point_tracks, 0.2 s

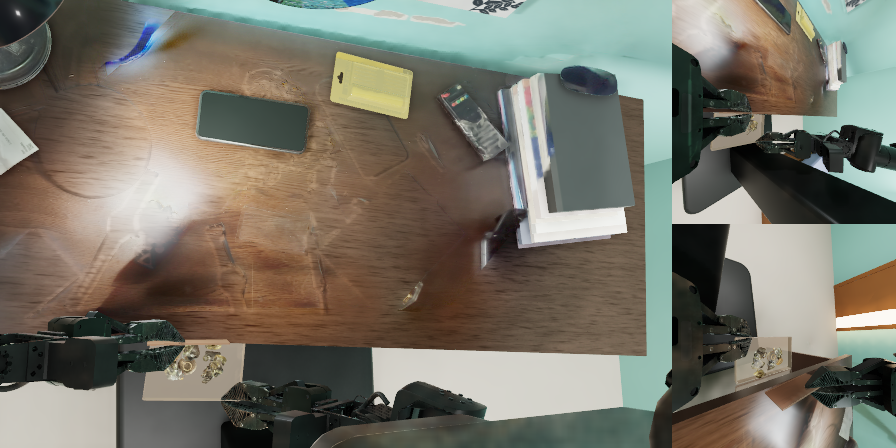R -163 269 867, -86 2 50, 6 -99 13, 2. L -217 162 770, 57 10 81, -2 99 -12, 2. Camera 856, 29 -11 -95
0: (294.4, 412.6, 0.807)
1: (228.6, 408.2, 0.865)
2: (229.9, 393.1, 0.868)
10: (94.1, 350.2, 0.672)
11: (175.2, 351.9, 0.769)
12: (176.0, 335.0, 0.771)

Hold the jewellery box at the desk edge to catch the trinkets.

0: (294.3, 412.6, 0.807)
1: (228.6, 407.5, 0.865)
2: (229.7, 394.0, 0.868)
10: (94.5, 351.6, 0.673)
11: (175.1, 354.8, 0.769)
12: (176.4, 339.8, 0.771)
